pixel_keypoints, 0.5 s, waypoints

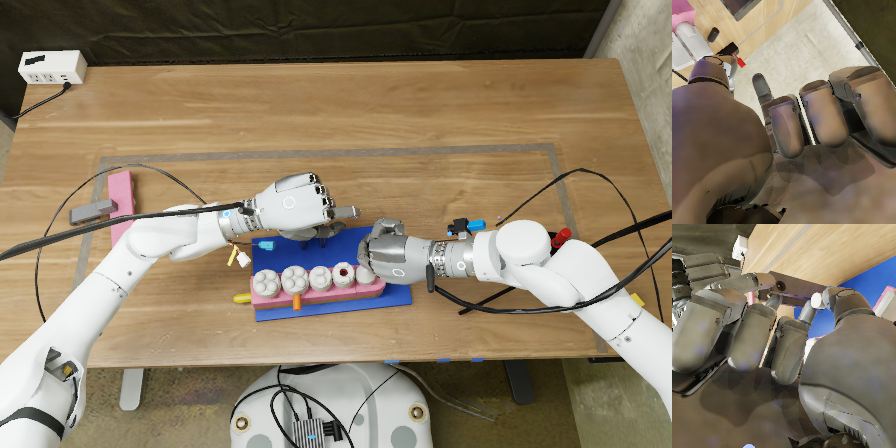R 73 23 964, -24 -54 80, 97 -16 19, 9, tips -58 -156 223, -56 -174 225, -31 -146 129, -10 -149 126, 9 -156 117. L 20 -8 950, 61 0 79, 65 -58 -50, 21, tips -49 149 217, -48 179 218, -20 149 122, 1 151 118, 20 157 110. Camera 1036, 0 -42 -91

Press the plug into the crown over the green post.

R529634485504567486514563485t500501500r500500500 L467493500520483499503505502t500501500i500499500
